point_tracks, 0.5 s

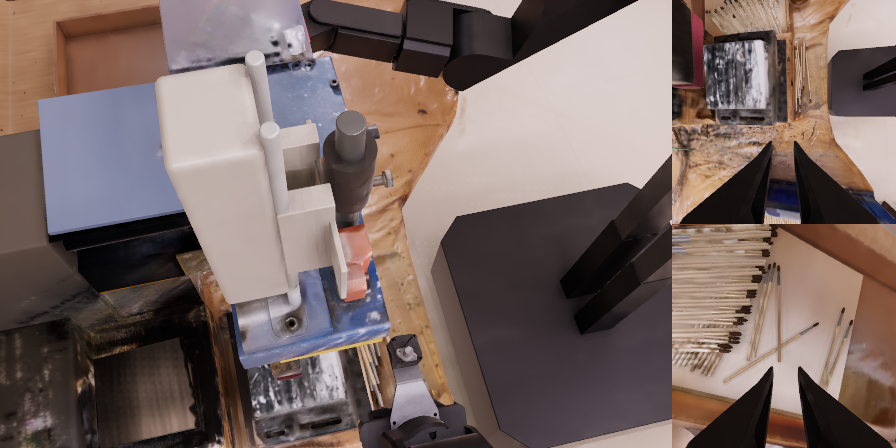R -172 -208 1142, -57 50 65, -53 -83 18, 28. L 58 213 694, -20 5 98, 97 -13 21, 24. Camera 1019, 0 -44 -90
0: (272.1, 59.4, 1.063)
1: (244.0, 115.9, 1.137)
2: (230.4, 94.0, 1.146)
10: (429.4, 458.4, 0.577)
11: (410.2, 420.5, 0.699)
12: (370.9, 428.5, 0.690)

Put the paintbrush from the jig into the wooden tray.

0: (274.4, 59.3, 1.063)
1: (246.0, 116.3, 1.137)
2: (231.8, 93.6, 1.145)
10: (429.4, 458.4, 0.577)
11: (410.3, 420.5, 0.699)
12: (370.9, 428.4, 0.690)
